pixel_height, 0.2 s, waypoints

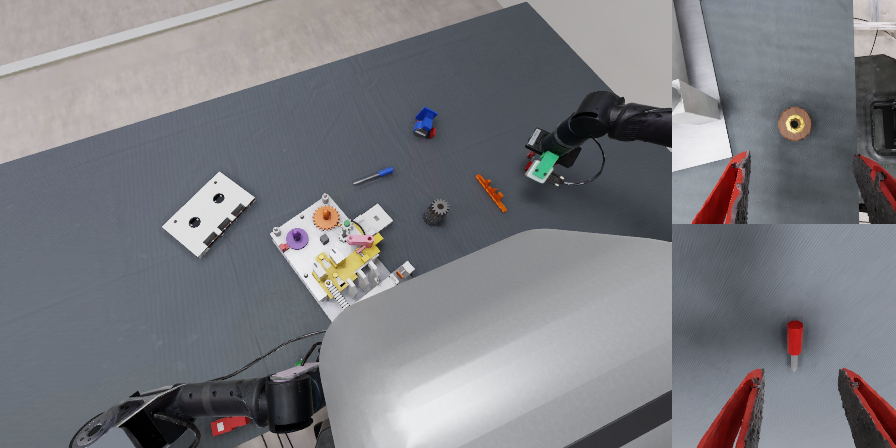R 517 710 467, 14 96 22, -85 0 53, 37. L 40 713 -13, 47 86 19, 38 -1 -92, 51. Camera 773, 0 93 38, 100 0 0

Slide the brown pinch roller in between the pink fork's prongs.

R539160064500500500501 L358362047500500500493
